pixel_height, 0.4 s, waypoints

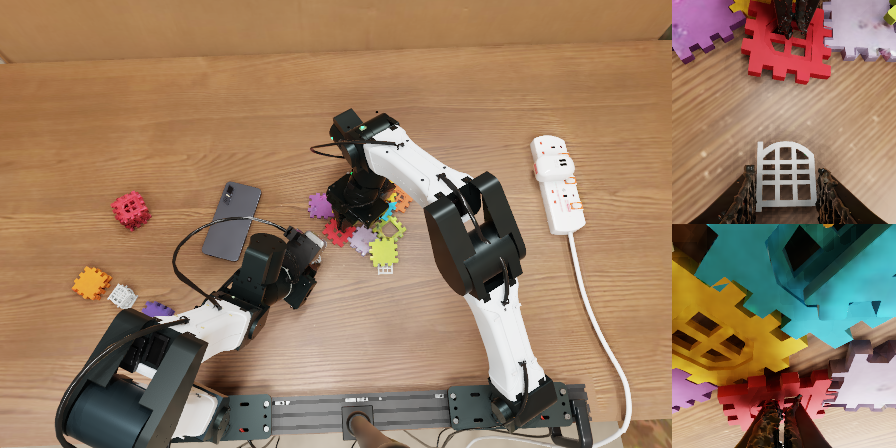R 7 884 306, -27 90 -33, 75 -1 -67, 0. L -62 887 231, 45 74 49, 76 -4 -65, 27. Camera 908, -1 94 33, 100 1 0

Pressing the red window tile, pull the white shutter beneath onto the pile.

R343216053508500503500 L284250086511501497496
